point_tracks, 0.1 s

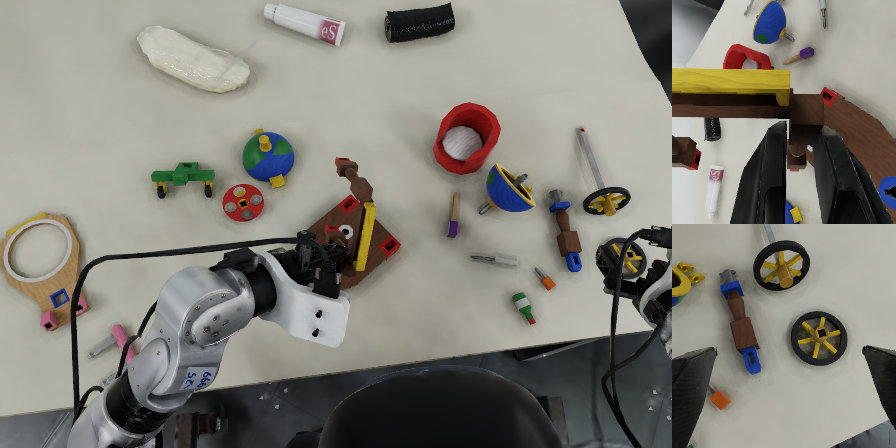R 372 45 604, 17 -41 89, 97 23 -8, 82. L 6 41 530, 73 -19 66, -14 90 42, 14. Camera 686, 0 -37 -93
0: (681.2, 316.4, 0.496)
1: (595.1, 250.2, 0.608)
2: (678.7, 270.0, 0.600)
10: (248.8, 293.4, 0.451)
11: (339.6, 275.0, 0.537)
12: (344.3, 248.3, 0.523)

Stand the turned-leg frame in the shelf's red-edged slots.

0: (681.2, 316.5, 0.496)
1: (595.1, 250.2, 0.608)
2: (678.7, 270.0, 0.600)
10: (257.6, 286.2, 0.455)
11: (353.9, 261.1, 0.530)
12: (353.8, 244.0, 0.523)
